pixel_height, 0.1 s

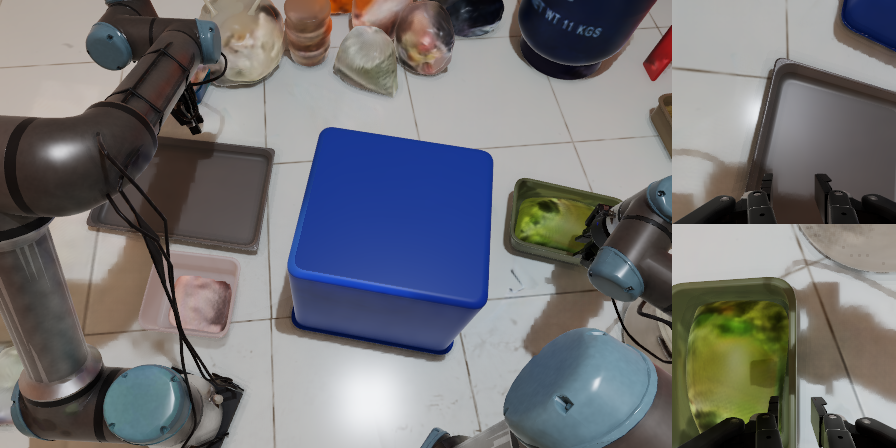R 517 892 405, 5 98 19, -26 20 -95, 30. L -312 891 712, 25 93 -26, 8 -29 -95, 38. Camera 1016, 1 89 45, 100 -1 0

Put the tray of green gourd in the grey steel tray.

R580248122500500500501 L190118094501525512496
